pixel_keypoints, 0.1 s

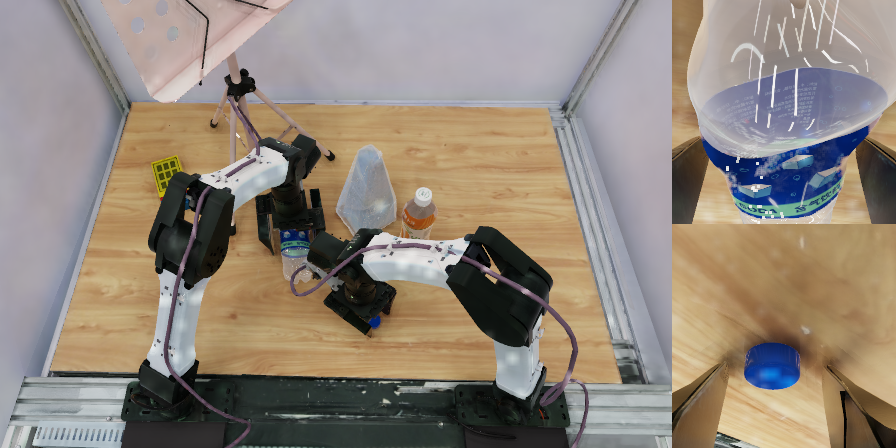R 75 191 981, 2 51 86, 59 -70 40, 52. L -91 41 1060, 1 53 85, 99 -14 8, 86. Camera 960, -1 -50 -86

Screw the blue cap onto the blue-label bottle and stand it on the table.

R540608500528660501546623499 L454483500481523500436533500
